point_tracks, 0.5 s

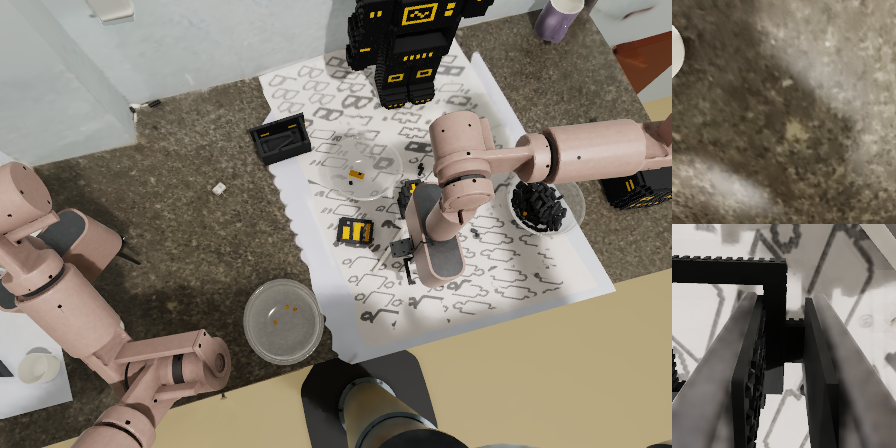R 152 61 785, 0 29 96, -16 -94 29, 11. L -384 98 715, 2 29 96, 56 -80 23, 82. Camera 833, 0 -30 -96
0: (429.6, 239.7, 0.670)
1: (417.9, 263.9, 0.781)
2: (414.3, 247.9, 0.790)
10: (70.1, 267.4, 0.600)
11: (133.7, 256.8, 0.727)
12: (93.6, 305.4, 0.703)

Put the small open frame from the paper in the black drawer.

0: (432.3, 235.4, 0.648)
1: (419.1, 257.9, 0.760)
2: (416.8, 247.5, 0.765)
10: (70.2, 267.4, 0.600)
11: (133.8, 256.8, 0.727)
12: (93.6, 305.4, 0.703)
